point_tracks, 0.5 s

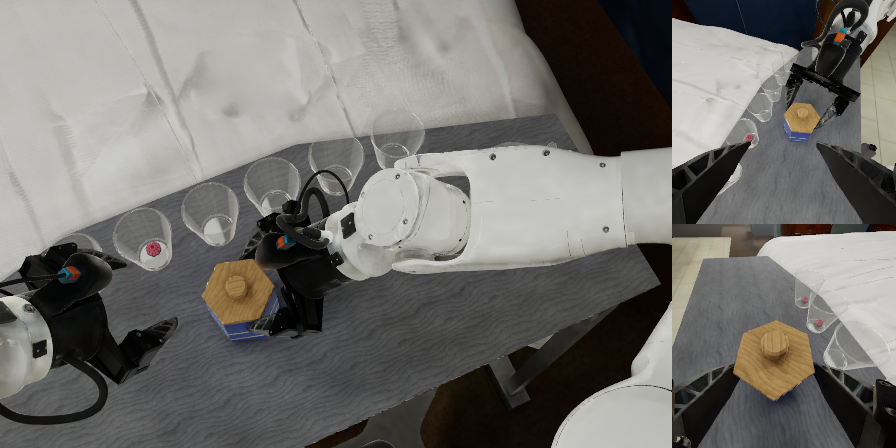R -94 80 949, -70 35 62, -15 -92 36, 81. L -200 75 837, 46 -13 88, 69 67 -26, 80. Camera 967, 0 -37 -93
0: (327.0, 259.2, 0.875)
1: (259.8, 335.4, 0.931)
2: (250.1, 252.2, 0.968)
10: (49.7, 325.7, 0.731)
11: (171.1, 332.0, 0.824)
12: (109.0, 263.7, 0.850)

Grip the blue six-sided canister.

0: (320.3, 263.3, 0.884)
1: (253.5, 331.3, 0.942)
2: (245.5, 264.5, 0.972)
10: (49.7, 325.8, 0.731)
11: (171.4, 332.3, 0.824)
12: (108.7, 263.4, 0.850)
